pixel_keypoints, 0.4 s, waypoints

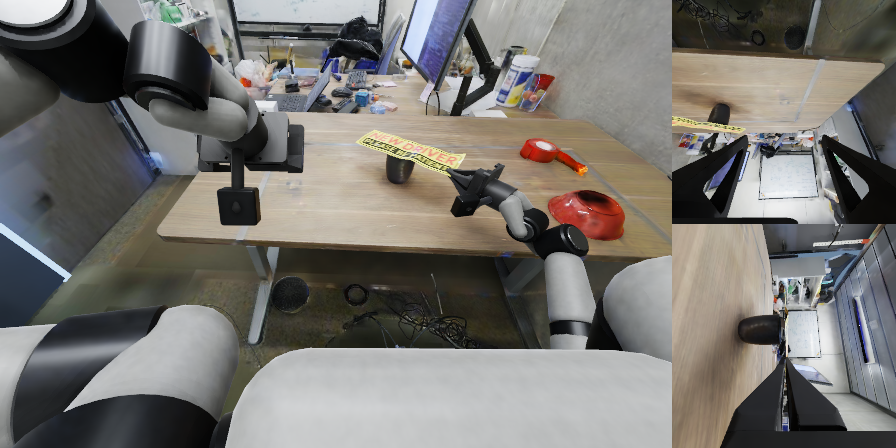R 271 -122 600, -62 -55 56, 2 -73 -69, 1. L -113 -91 397, -3 17 99, -100 -1 -3, 89. Camera 472, 1 -69 -72

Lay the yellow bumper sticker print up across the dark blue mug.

R655446567608416554610408563 L401350500
